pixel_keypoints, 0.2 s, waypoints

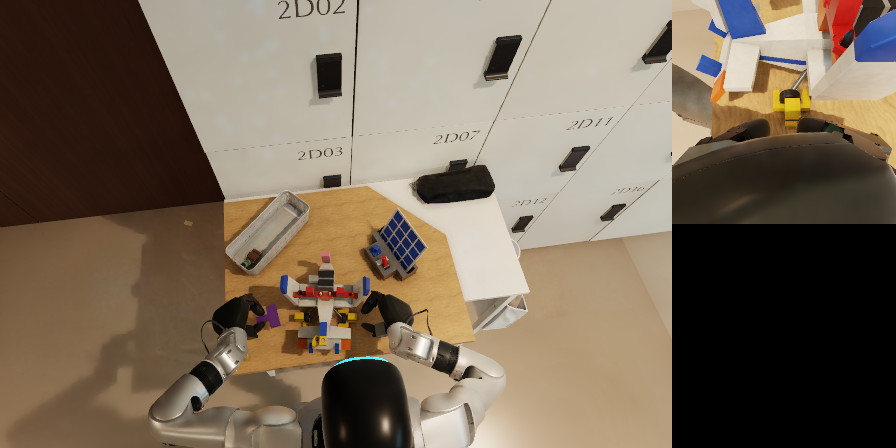R 71 228 1067, -75 29 59, 3 -88 47, 22, tips -29 69 130, -28 97 125, -56 43 54. L -180 227 1049, 49 28 83, -27 -85 45, 13, tips 6 75 128, 2 92 130, 43 42 58. Camera 1115, 0 -47 -88

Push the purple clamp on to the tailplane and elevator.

R570627499529654498529625501t500501500i500499500 L402634493436646484436658489i500500500
